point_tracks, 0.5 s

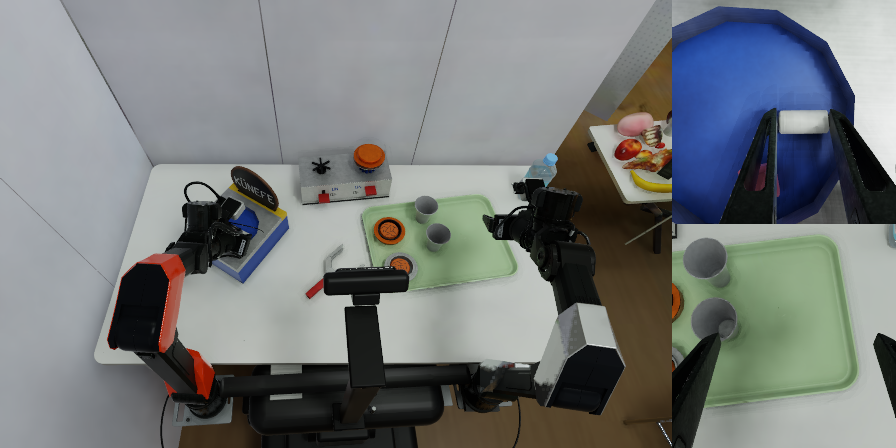R 374 -10 874, -2 -30 95, 100 0 2, 88. L -236 28 1009, 32 -15 94, 89 40 -23, 30. Camera 955, 1 -53 -85
0: (533.8, 237.3, 0.759)
1: (482.2, 219.3, 0.872)
2: (531.2, 219.3, 0.875)
10: (214.3, 244.4, 0.897)
11: (251.1, 238.9, 1.003)
12: (234.8, 230.9, 1.015)

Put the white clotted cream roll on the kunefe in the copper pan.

0: (533.9, 237.3, 0.759)
1: (482.2, 219.3, 0.873)
2: (531.3, 219.2, 0.875)
10: (211.3, 237.5, 0.873)
11: (249.0, 232.7, 0.979)
12: (232.9, 224.9, 0.991)
